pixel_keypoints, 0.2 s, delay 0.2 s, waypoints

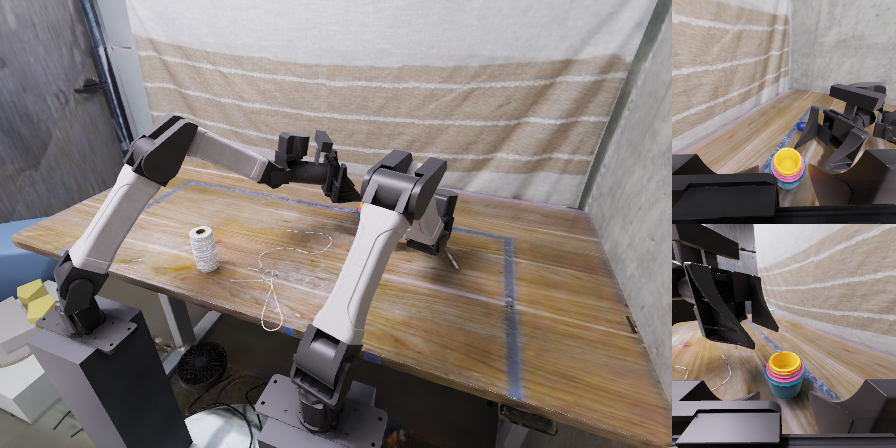R 127 -5 970, -62 -35 71, 79 -30 54, 73. L 48 -85 967, 96 5 29, 22 52 -83, 74. Camera 539, 0 -85 -53

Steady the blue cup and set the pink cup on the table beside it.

R581520500533504497560488502 L477455506524472508515450508
